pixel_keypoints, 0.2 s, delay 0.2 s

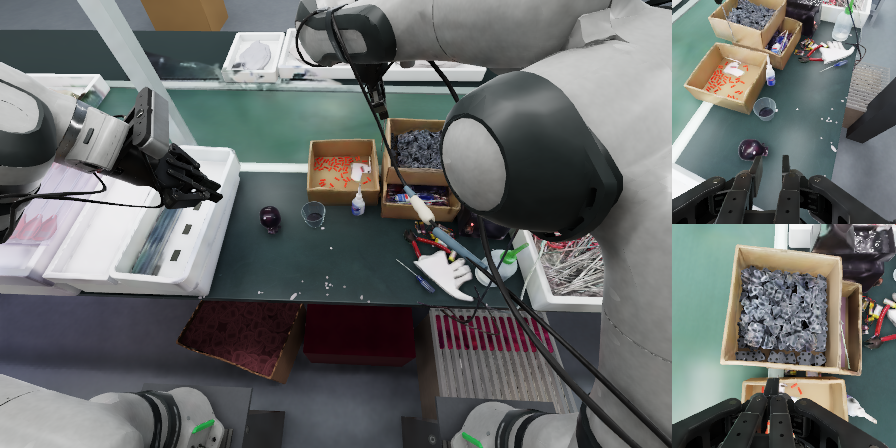R 118 -274 738, 35 50 79, -3 85 -53, 2. L -232 -61 560, 56 28 78, 30 81 -51, 25. Camera 702, -2 -52 -85

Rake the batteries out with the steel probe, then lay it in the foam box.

R535301565546356554546362560 L311411500379467497377437502
